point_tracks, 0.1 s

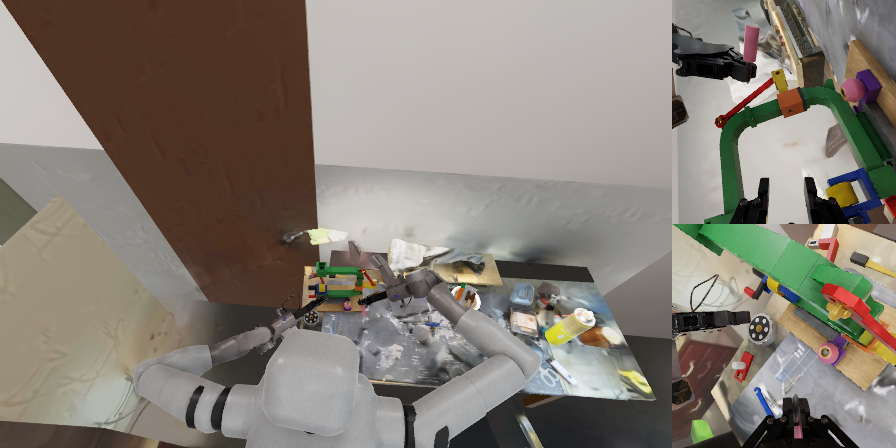R 95 293 1114, -68 40 61, 64 -8 76, 5. L -45 284 1128, 79 -39 48, -27 48 83, 31. Camera 1193, 2 -65 -76
0: (386.2, 293.8, 1.040)
1: (359.2, 302.9, 1.104)
2: (363.0, 301.0, 1.124)
10: (297.4, 315.6, 1.071)
11: (322.5, 300.4, 1.150)
12: (325.7, 296.7, 1.107)

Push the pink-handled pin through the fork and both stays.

0: (386.1, 293.8, 1.040)
1: (359.6, 302.8, 1.106)
2: (362.6, 301.3, 1.121)
10: (312.2, 326.3, 1.071)
11: (335.9, 309.3, 1.149)
12: (339.9, 306.9, 1.105)
